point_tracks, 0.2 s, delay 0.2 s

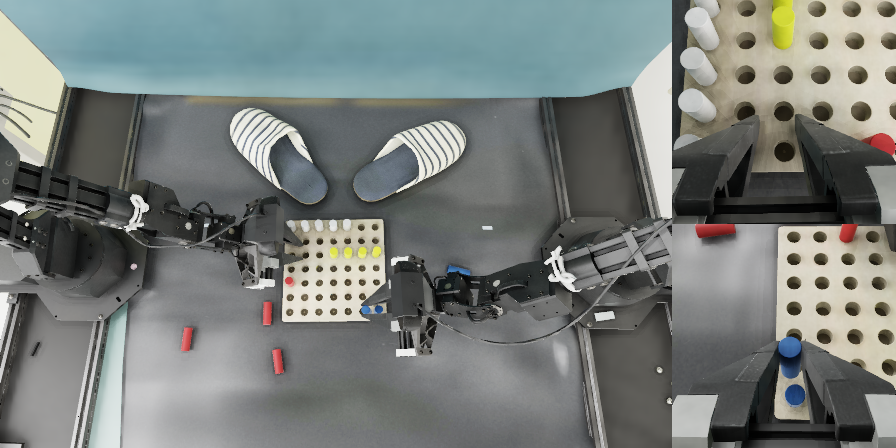R 56 143 699, -77 21 60, -2 -95 31, 12. L -75 50 776, 71 20 67, 1 95 -30, 22. Camera 783, -1 -30 -95
0: (435.8, 302.5, 0.628)
1: (370.3, 319.3, 0.695)
2: (369.4, 300.1, 0.704)
10: (238.9, 239.5, 0.695)
11: (295.1, 262.1, 0.769)
12: (295.4, 240.1, 0.782)

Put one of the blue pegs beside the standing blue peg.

0: (432.2, 303.1, 0.634)
1: (367.5, 314.9, 0.704)
2: (367.2, 302.9, 0.710)
10: (236.5, 241.3, 0.700)
11: (291.4, 264.2, 0.777)
12: (291.9, 242.2, 0.789)
